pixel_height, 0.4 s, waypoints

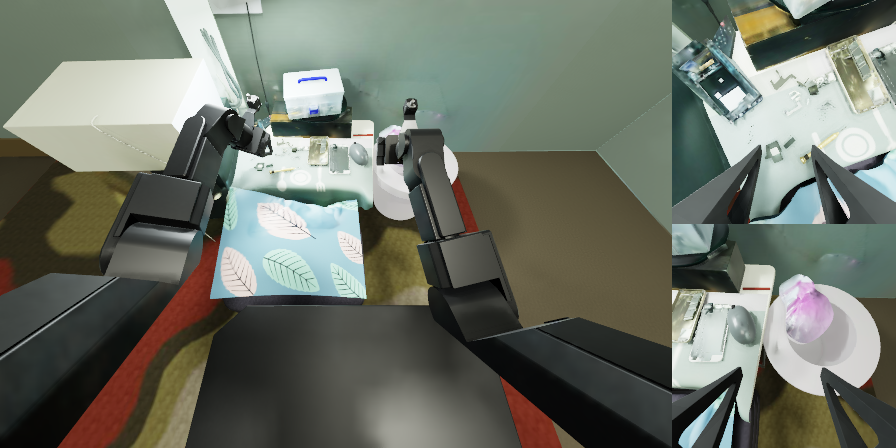R 165 411 458, 0 74 67, 100 -1 0, 87. L -229 443 518, 19 87 47, 93 0 -38, 57. Base. Camera 514, -1 87 50, 100 1 0

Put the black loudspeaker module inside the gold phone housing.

R397154103500500500501 L262156046499500499501 B500500500
